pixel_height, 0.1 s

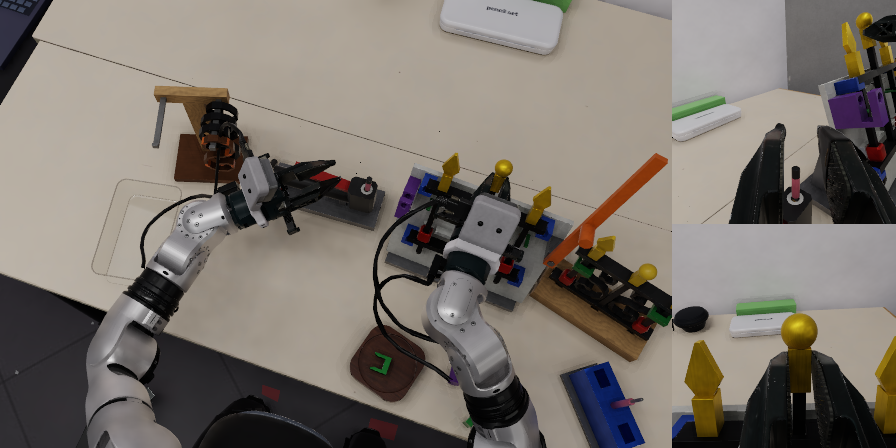R 191 688 313, 39 6 92, 92 1 -39, 13. L -9 745 353, 93 -16 35, 36 4 -93, 19. Camera 922, 0 93 36, 100 0 0

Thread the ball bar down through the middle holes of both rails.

R493190222498499500487 L329174178500500500501
